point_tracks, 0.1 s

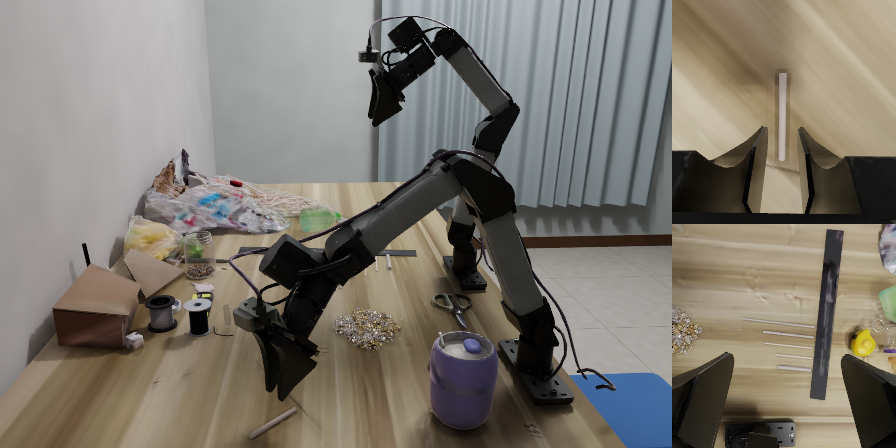R 94 -270 1378, -79 59 19, -6 -38 92, 87. L -97 265 893, -49 83 -26, -72 -22 65, 25. Camera 597, 0 -95 -31
0: (412.4, 85.6, 1.355)
1: (376.1, 120.6, 1.328)
2: (370.9, 112.1, 1.427)
10: (313.0, 322.6, 0.924)
11: (267.1, 381.9, 0.908)
12: (285.2, 393.5, 0.879)

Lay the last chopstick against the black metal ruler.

0: (412.4, 85.7, 1.355)
1: (376.1, 120.6, 1.328)
2: (370.9, 112.1, 1.427)
10: (308.9, 340.6, 0.931)
11: (264.6, 400.6, 0.917)
12: (282.6, 412.5, 0.887)
